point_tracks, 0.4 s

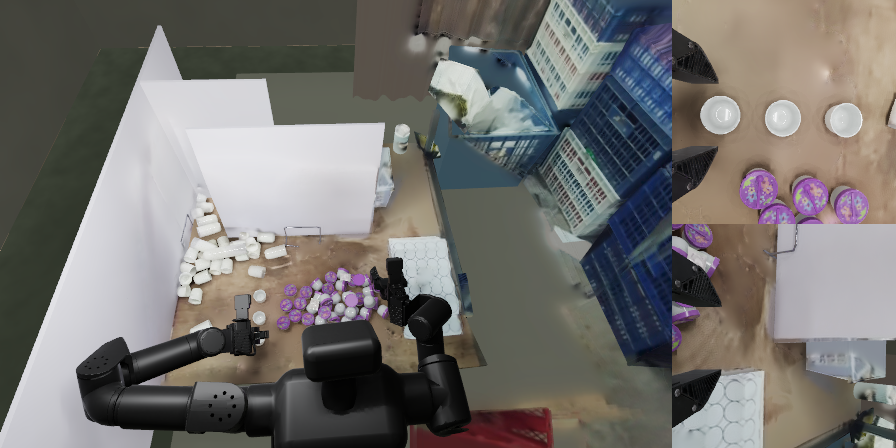R 172 157 1334, -8 -34 94, 100 -8 5, 59. L -278 382 1318, -2 26 97, 99 -10 5, 59. Camera 1417, 0 -53 -85
0: (393.2, 286.2, 1.221)
1: (374.4, 270.3, 1.332)
2: (397.0, 268.4, 1.336)
10: (247.6, 336.4, 1.202)
11: (266.2, 334.4, 1.320)
12: (243.0, 337.0, 1.316)

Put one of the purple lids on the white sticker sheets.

0: (381.1, 293.1, 1.226)
1: (364.8, 278.1, 1.340)
2: (386.6, 277.1, 1.343)
10: (244.1, 329.6, 1.155)
11: (263.9, 327.5, 1.273)
12: (239.5, 330.2, 1.269)
